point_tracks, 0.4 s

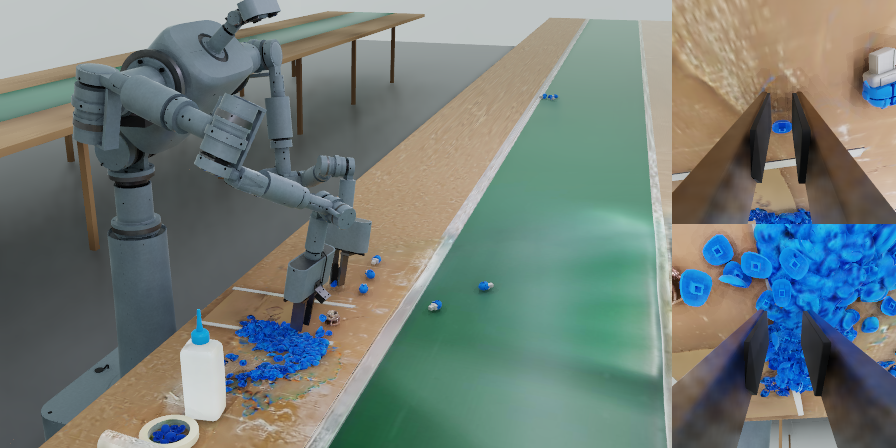R -83 227 1762, -18 89 42, -46 30 -83, 26. L 4 150 2037, -10 98 20, 84 19 -50, 16. Camera 865, 0 -94 -34
0: (308.6, 277.1, 1.712)
1: (305.3, 317.5, 1.781)
2: (295.3, 325.6, 1.743)
10: (341.9, 236.4, 2.013)
11: (343.0, 281.4, 2.028)
12: (331.8, 278.4, 2.045)

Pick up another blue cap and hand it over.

0: (308.9, 279.1, 1.715)
1: (305.3, 319.5, 1.783)
2: (295.8, 327.4, 1.746)
10: (342.4, 236.8, 2.015)
11: (342.9, 281.5, 2.030)
12: (333.0, 278.8, 2.046)
